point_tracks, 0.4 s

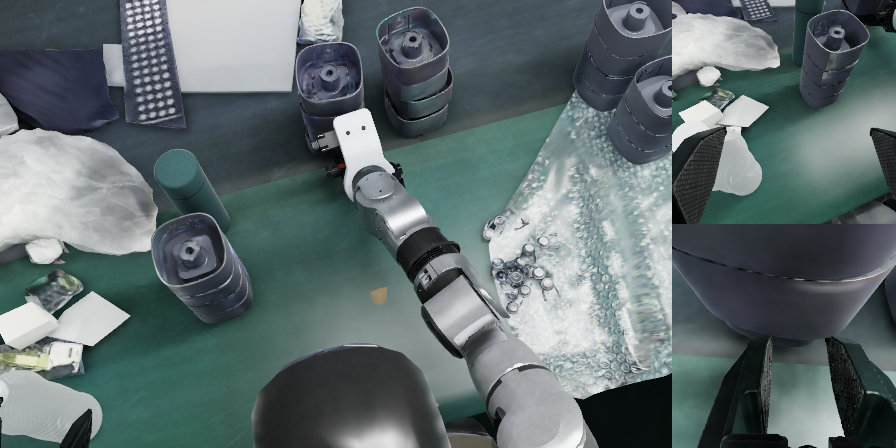R 21 -102 999, -20 -48 85, 95 -32 4, 28. L -268 169 654, 15 -54 82, 99 9 -12, 82. Camera 919, -8 -37 -93
0: (372.0, 188.3, 0.897)
1: (334.8, 155.3, 0.998)
2: (367.8, 144.5, 1.000)
10: (-36.5, 529.8, 0.555)
11: (93.6, 418.3, 0.648)
12: (-12.4, 404.4, 0.661)

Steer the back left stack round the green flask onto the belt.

0: (374.9, 196.6, 0.892)
1: (337.4, 162.9, 0.994)
2: (370.3, 152.0, 0.996)
10: (-10.1, 474.1, 0.590)
11: (112.9, 396.7, 0.688)
12: (34.6, 370.9, 0.700)
